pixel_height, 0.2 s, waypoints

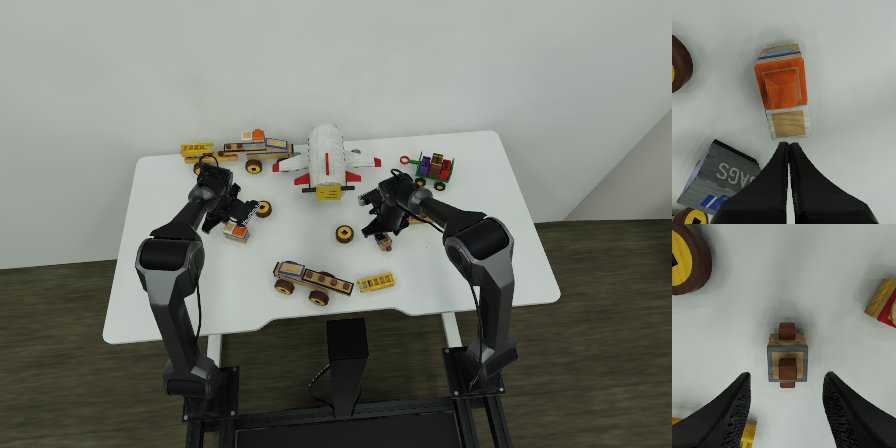R 128 945 507, 0 100 -1, 88 0 47, 48. L -311 926 545, -19 98 9, -43 0 -90, 1. Camera 1007, -1 87 50, 100 1 0

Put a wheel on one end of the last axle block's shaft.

R385237050500500500501 L224220081500501500501
